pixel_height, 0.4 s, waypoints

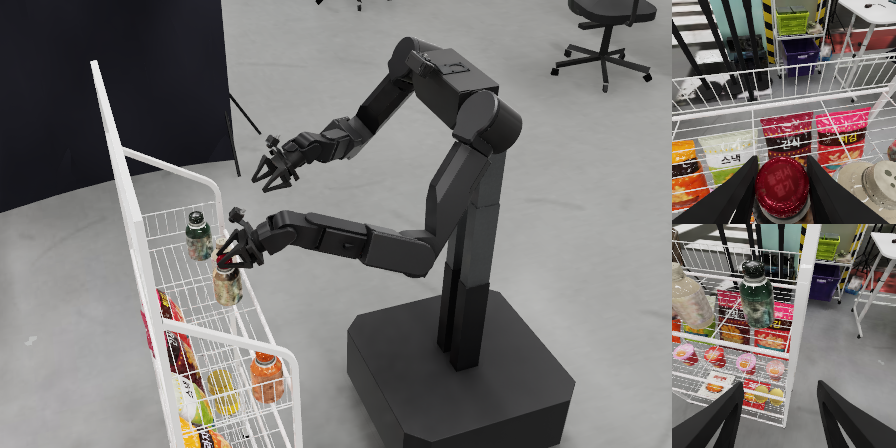R -204 1091 1789, -75 43 -50, -56 -1 83, 57. L -267 1085 1440, -89 43 -16, -17 0 98, 38. Base. Camera 1218, 0 56 83, 100 0 0

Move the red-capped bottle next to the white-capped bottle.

R261184127500500500501 L223260131500500500478 B500500500
